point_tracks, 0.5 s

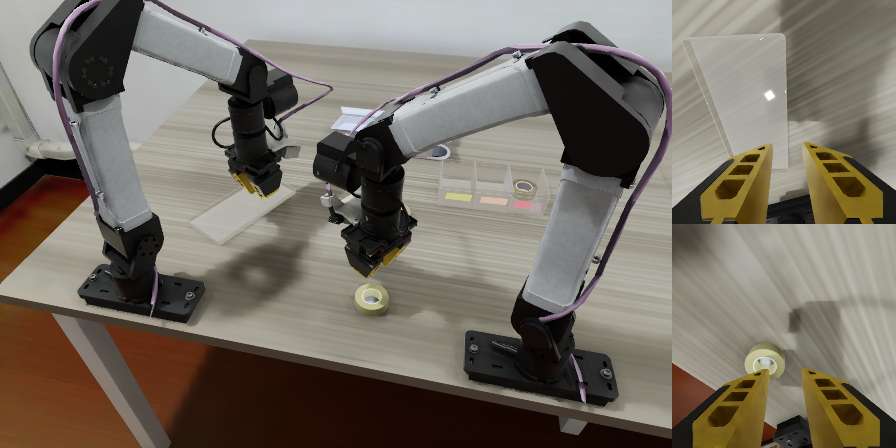R 66 65 750, 1 72 70, 74 -47 48, 32. L -150 -63 894, 1 75 66, 77 42 -48, 29. Camera 608, -1 -75 -66
0: (380.8, 209.6, 0.667)
1: (365.2, 272.8, 0.738)
2: (387.6, 256.3, 0.763)
10: (249.9, 136.8, 0.814)
11: (267.3, 196.1, 0.882)
12: (249.6, 186.3, 0.906)

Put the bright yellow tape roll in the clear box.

0: (374.4, 224.3, 0.641)
1: (360.2, 291.3, 0.707)
2: (381.9, 272.2, 0.736)
10: (249.9, 136.8, 0.814)
11: (267.4, 196.1, 0.882)
12: (249.5, 186.3, 0.906)
